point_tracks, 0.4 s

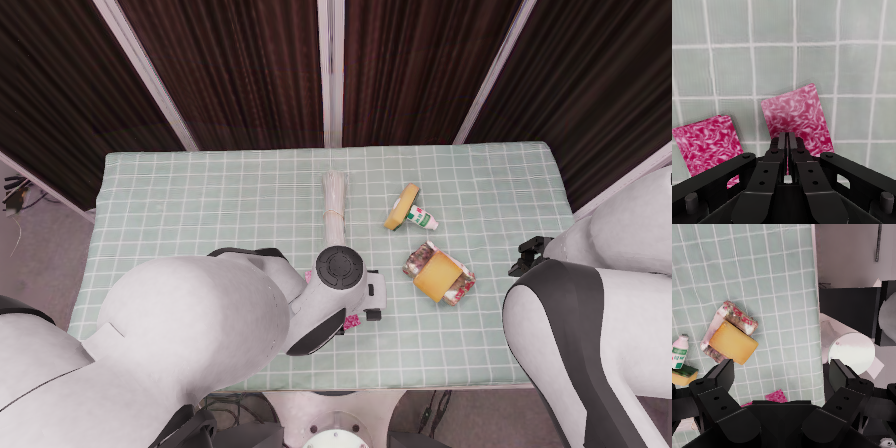R 274 118 576, -2 43 90, -11 90 -43, 85. L 2 191 849, -1 40 92, 2 92 -40, 1. Camera 886, 0 -40 -92
0: (563.7, 279.3, 0.467)
1: (515.6, 269.7, 0.598)
2: (522.4, 338.9, 0.553)
10: (337.6, 298.7, 0.739)
11: (336.8, 315.6, 0.845)
12: (336.6, 305.8, 0.853)

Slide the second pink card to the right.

10: (323.9, 262.0, 0.761)
11: (325.4, 282.8, 0.867)
12: (325.4, 274.1, 0.875)
